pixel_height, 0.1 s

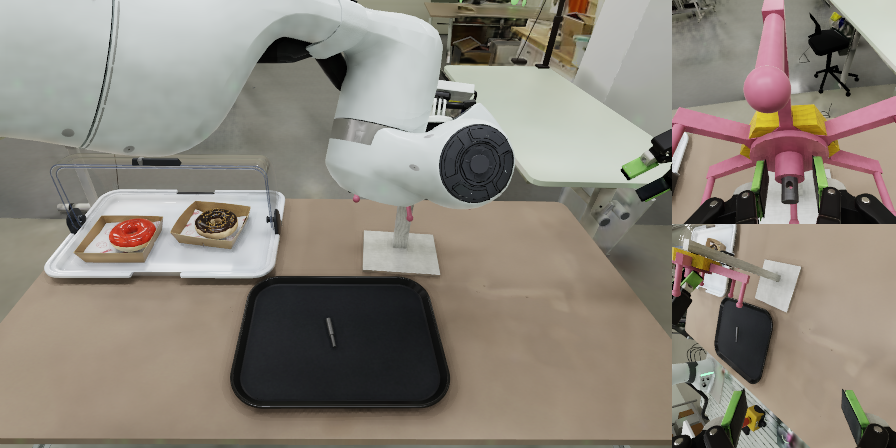R 473 325 522, -68 72 9, 72 64 28, 88. L 146 338 596, 7 50 87, 100 0 -8, 44. Camera 581, 1 62 79, 100 -2 0

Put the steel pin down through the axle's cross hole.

R632186256500500500501 L417166245500500500499
